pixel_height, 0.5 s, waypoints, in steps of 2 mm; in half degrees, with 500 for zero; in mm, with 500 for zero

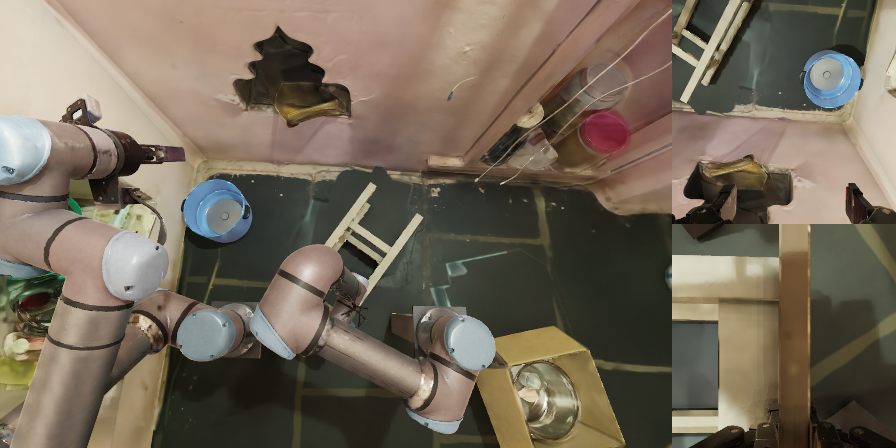R -102 1314 -24, -2 100 -3, -60 -3 -80, 23. L -367 573 303, 1 89 45, -100 1 0, 87. Camera 1626, -1 97 26, 100 1 0

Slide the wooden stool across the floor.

R314313158500500499477 L165155518499496499500
